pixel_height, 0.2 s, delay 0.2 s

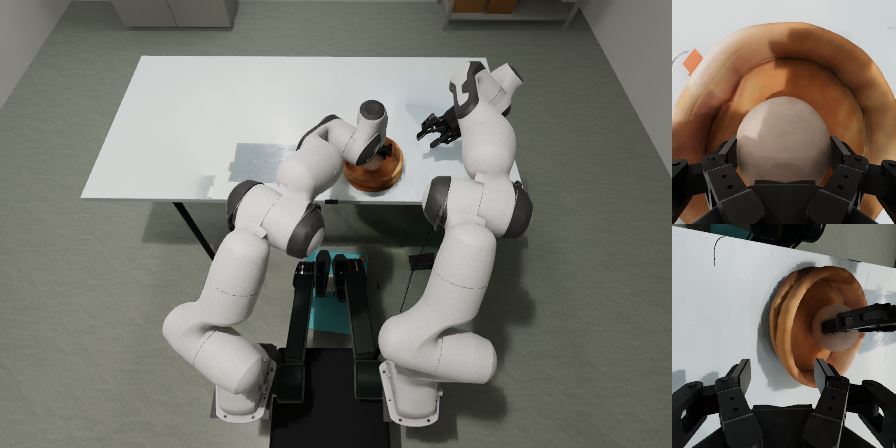R 306 935 845, -57 82 0, -82 -57 2, 58. L 122 1012 839, 8 95 29, 99 -4 -14, 74. Camera 1088, -1 87 48, 100 1 0

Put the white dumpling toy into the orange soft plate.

R427140153500500500501 L372157073499499500511
